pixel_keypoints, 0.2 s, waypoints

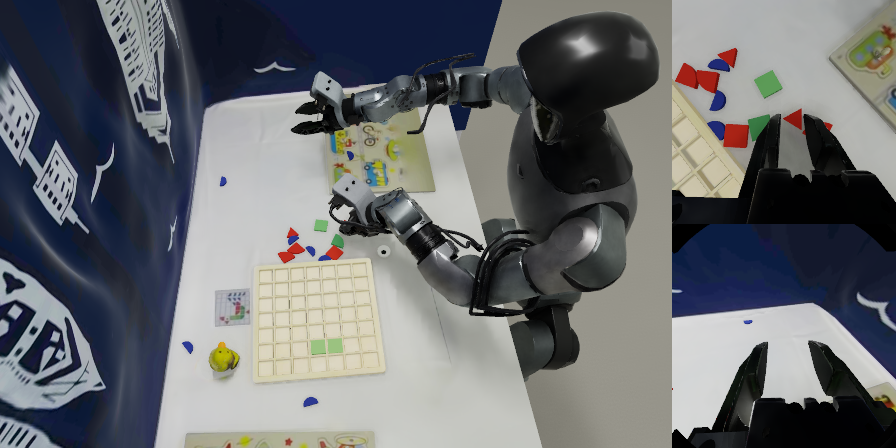R -76 -212 1055, -92 9 39, 16 -82 55, 45. L 23 1 1020, -47 15 87, 62 -65 45, 25. Camera 854, 0 -56 -83

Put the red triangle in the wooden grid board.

R517331500460365499466329502 L556470449518467446508483450
